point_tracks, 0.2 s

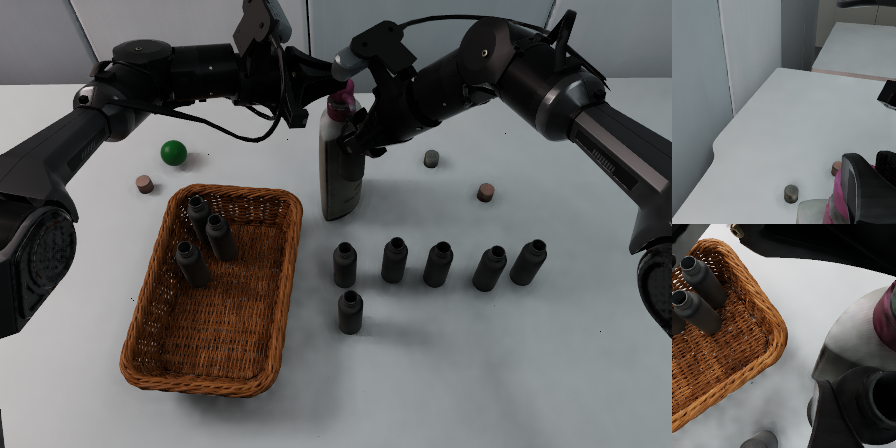R 24 -107 662, -56 17 81, 64 -54 55, 30. L 0 -175 645, 91 -12 41, 34 77 -54, 9. Camera 696, -1 -55 -84
0: (423.1, 101.5, 0.564)
1: (342.6, 145.8, 0.648)
2: (368.0, 127.5, 0.676)
10: (237.4, 78.8, 0.596)
11: (340.0, 85.6, 0.637)
12: (331.7, 70.5, 0.653)

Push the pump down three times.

0: (423.1, 101.5, 0.565)
1: (345.4, 143.9, 0.651)
2: (365.3, 129.5, 0.673)
10: (241.0, 98.0, 0.622)
11: (338.1, 107.1, 0.667)
12: (330.2, 92.9, 0.683)
